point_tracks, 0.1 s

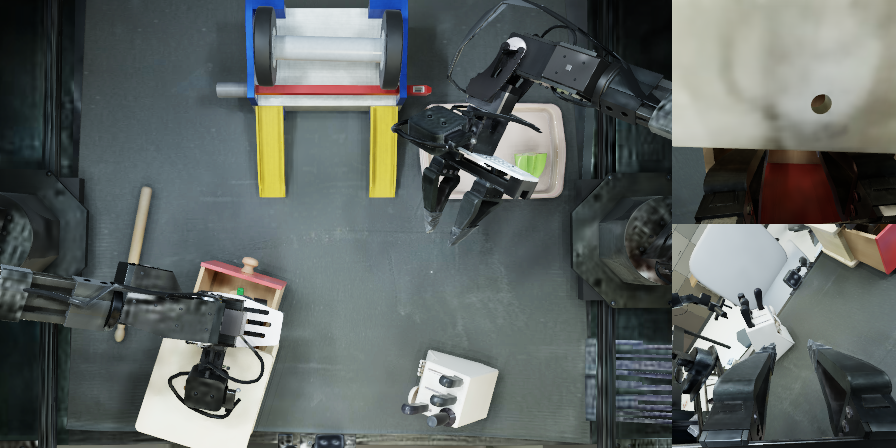R 131 9 665, -35 88 31, -60 -47 65, 27. L -145 130 806, -4 15 99, -99 -16 -1, 35. Camera 854, 1 -3 -100
0: (486.4, 140.6, 0.628)
1: (457.4, 241.2, 0.650)
2: (429.4, 222.7, 0.680)
10: (224.8, 312.2, 0.687)
11: (219.8, 308.8, 0.805)
12: (256.7, 314.6, 0.806)

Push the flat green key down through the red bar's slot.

0: (486.2, 140.5, 0.628)
1: (457.3, 241.2, 0.650)
2: (429.2, 222.7, 0.680)
10: (224.4, 308.5, 0.694)
11: (218.8, 305.9, 0.812)
12: (256.3, 311.5, 0.812)
